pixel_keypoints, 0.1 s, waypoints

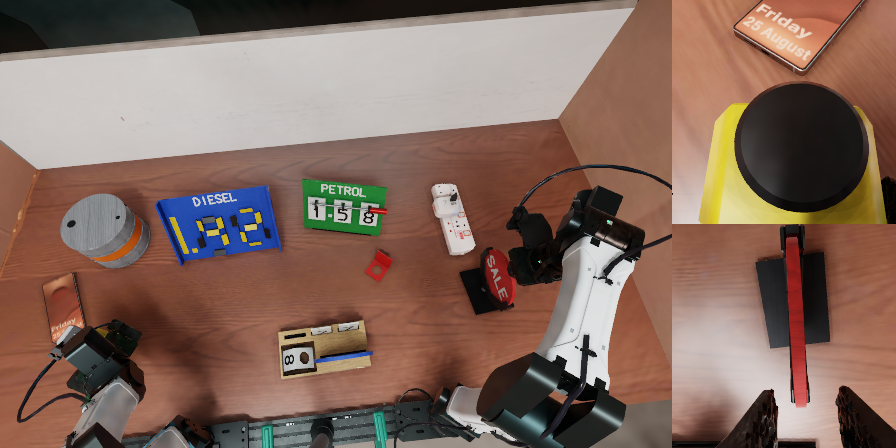R 363 93 710, 0 30 95, 99 -15 5, 30. L -524 283 794, -68 2 74, 42 -81 41, 94. Camera 878, -2 -45 -89

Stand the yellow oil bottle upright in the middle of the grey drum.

R717551500668573500695567500 L275705511282645510245722509
